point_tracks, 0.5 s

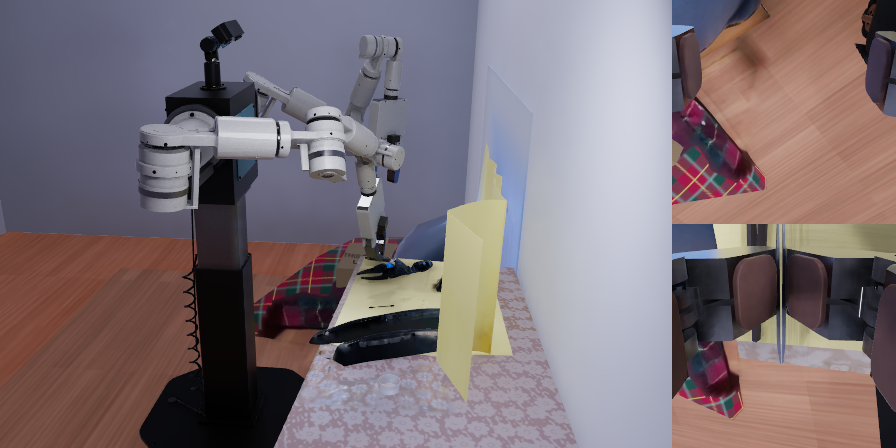R 136 106 2162, 14 72 68, -32 69 -66, 15. L 156 -146 2291, -8 95 31, -71 16 -68, 102. Camera 866, 0 -94 -34
0: (374.3, 230.4, 2.080)
1: (379.5, 253.0, 2.173)
2: (376.5, 260.6, 2.151)
10: (385.1, 147.1, 2.253)
11: (369.3, 183.7, 2.249)
12: (393.1, 179.4, 2.332)

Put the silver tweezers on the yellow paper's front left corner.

0: (374.0, 232.5, 2.083)
1: (380.2, 252.1, 2.185)
2: (375.1, 265.4, 2.146)
10: (385.0, 147.2, 2.253)
11: (369.3, 183.8, 2.249)
12: (393.1, 179.4, 2.332)
